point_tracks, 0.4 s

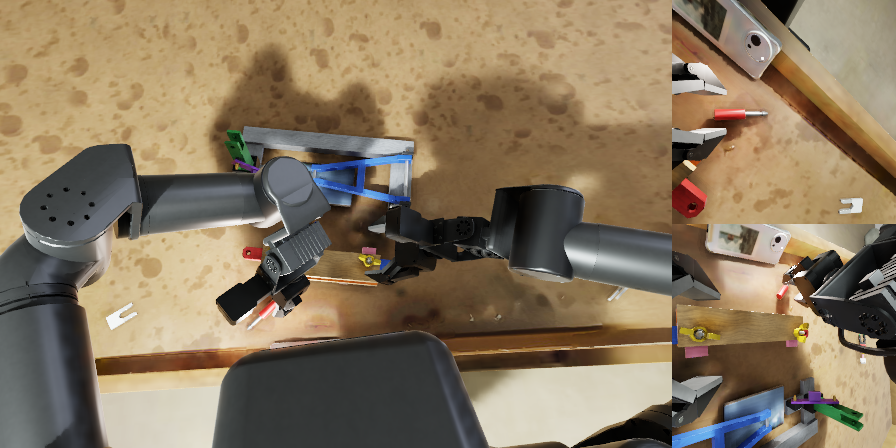R 67 52 741, -70 14 70, 10 -95 30, 79. L -123 149 767, -30 53 79, -67 -71 22, 38. Camera 848, 0 -31 -95
0: (427.6, 244.7, 0.658)
1: (370.0, 277.9, 0.727)
2: (373.9, 226.5, 0.756)
10: (284.9, 274.2, 0.673)
11: (262.9, 289.9, 0.774)
12: (281.8, 312.5, 0.761)

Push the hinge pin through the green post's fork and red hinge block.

0: (428.0, 244.4, 0.659)
1: (370.5, 278.0, 0.727)
2: (374.3, 226.0, 0.757)
10: (283.7, 277.3, 0.694)
11: (262.3, 292.0, 0.795)
12: (281.0, 314.5, 0.782)
